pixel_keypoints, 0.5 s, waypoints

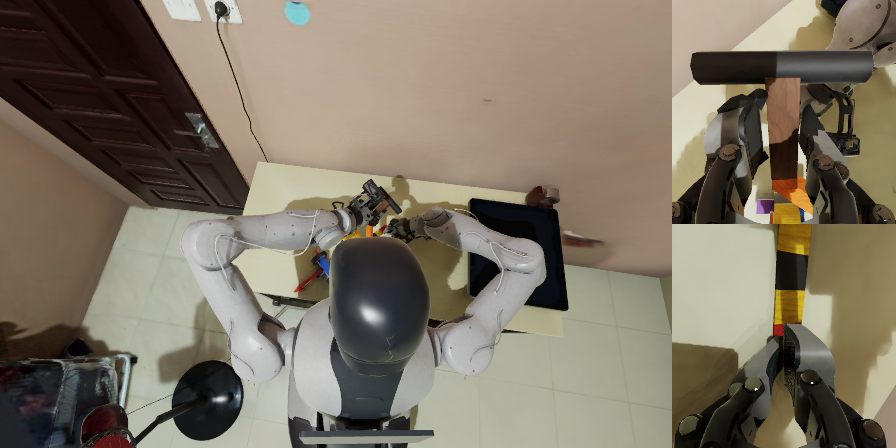R 207 28 1277, -62 14 77, -53 -80 -28, 0. L 148 -52 1023, 74 -27 61, 55 77 -32, 23. Camera 1227, -1 -34 -94

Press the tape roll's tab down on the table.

R572505506550514506549508506 L519492502546481506542474499
